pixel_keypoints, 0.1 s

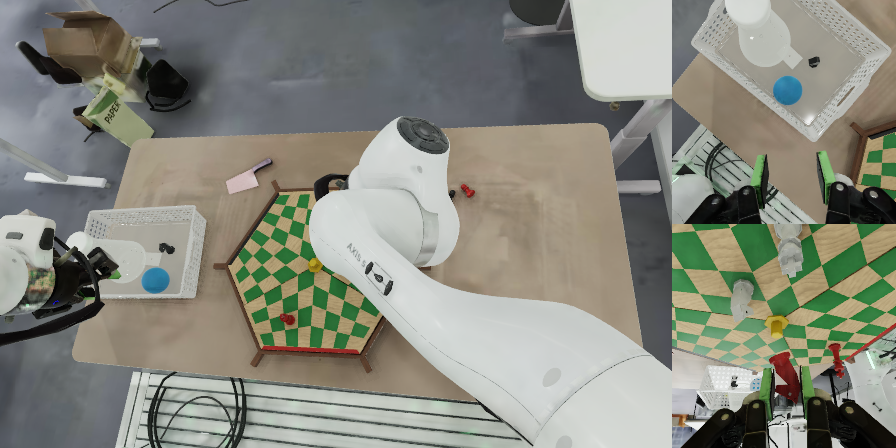R -18 51 750, -34 45 82, 27 89 -38, 22. L -415 106 710, 2 16 99, 74 -66 9, 43. Camera 853, -19 -34 -92

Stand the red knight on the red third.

R518532533484571503485585510 L220588500283570500253608500
